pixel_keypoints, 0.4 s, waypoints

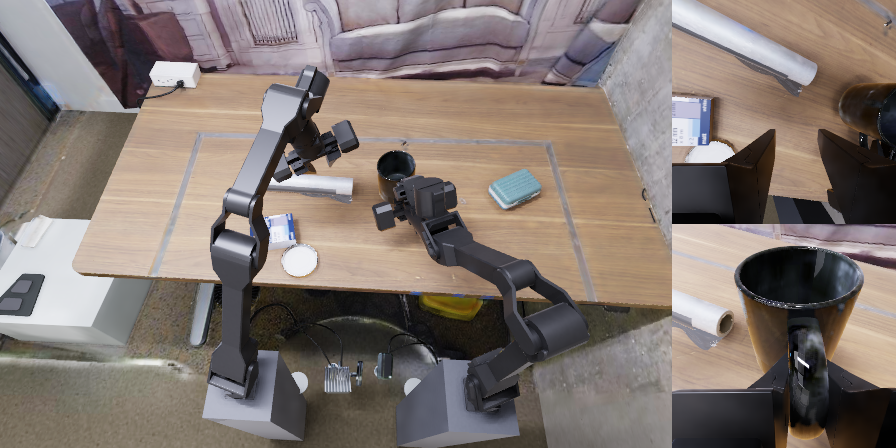R 164 -72 958, -17 -48 86, 95 -31 1, 10. L -32 -126 884, 22 30 93, 92 -39 -9, 31. Camera 903, -1 -51 -86

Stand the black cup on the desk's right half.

R620507521607468519614468517 L469374504494409504476421503
